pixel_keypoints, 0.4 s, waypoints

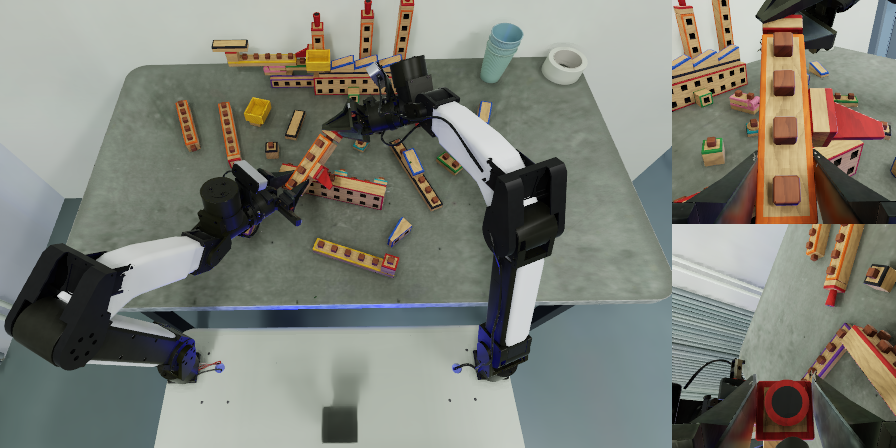R -10 -190 790, -91 14 38, 39 6 92, 31. L -75 -91 801, 69 -52 50, 71 61 -35, 31. Camera 823, -1 -48 -88

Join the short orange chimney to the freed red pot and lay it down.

R548347506490369521494374485 L416471487468427487461419473
